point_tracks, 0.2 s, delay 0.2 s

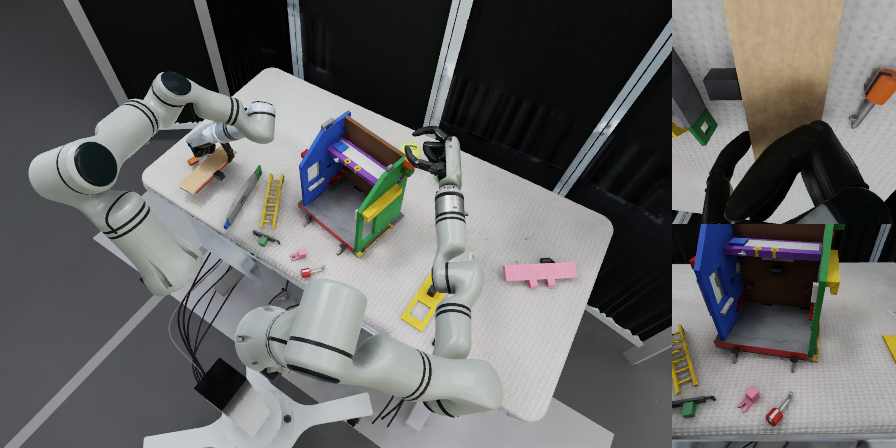R 158 -174 914, -84 -55 -1, 52 -81 28, 30, tips -17 96 111, -32 122 134, -29 87 77, -41 86 60, -60 81 54. L -328 -194 1233, 28 31 91, -83 -40 40, 61, tips 21 85 123, 43 134 141, 36 84 80, 48 85 63, 64 81 53. Camera 976, 0 -55 -83
0: (458.3, 172.8, 0.916)
1: (405.2, 150.5, 0.908)
2: (416.4, 132.7, 0.921)
3: (-0.017, 0.096, 0.111)
4: (-0.032, 0.122, 0.134)
5: (-0.029, 0.087, 0.077)
6: (-0.041, 0.086, 0.060)
7: (-0.060, 0.081, 0.054)
10: (196.4, 134.6, 1.124)
11: (210.5, 151.0, 1.249)
12: (231.0, 160.6, 1.217)
13: (0.021, 0.085, 0.123)
14: (0.043, 0.134, 0.141)
15: (0.036, 0.084, 0.080)
16: (0.048, 0.085, 0.063)
17: (0.064, 0.081, 0.053)

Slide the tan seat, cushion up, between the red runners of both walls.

0: (449.9, 144.7, 0.891)
1: (389.7, 139.6, 0.903)
2: (398.5, 116.2, 0.917)
10: (189.9, 124.6, 1.105)
11: (221.1, 144.5, 1.210)
12: (228.5, 146.5, 1.188)
